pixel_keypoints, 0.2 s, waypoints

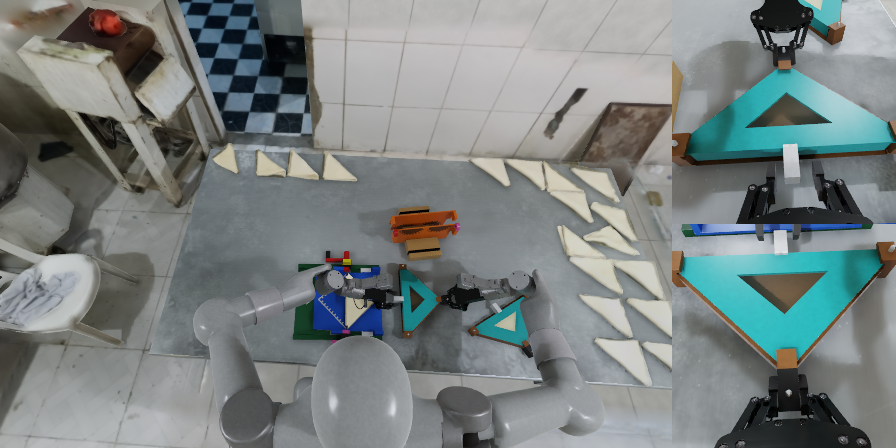R 381 262 1219, -71 33 62, 2 -87 49, 18. L 193 255 1210, 85 28 45, -2 87 -49, 35. Camera 1227, 0 -49 -87

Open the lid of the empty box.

R643603500610618503609608498 L532602507560626505559598509
